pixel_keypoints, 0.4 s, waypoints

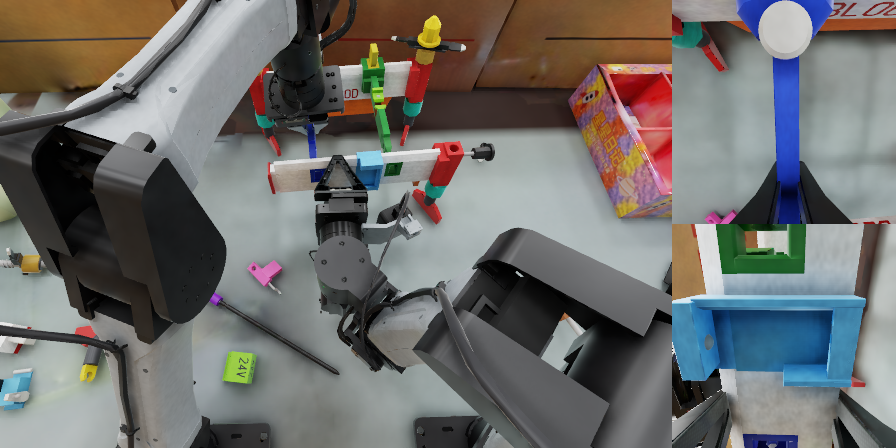R 4 -69 490, -3 -89 45, -1 45 89, 62. L -39 -152 517, 4 24 97, 99 -11 -1, 10. Camera 553, 0 -43 -90

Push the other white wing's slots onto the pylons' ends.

R504543498500417532500440460 L464277499481351500469353500
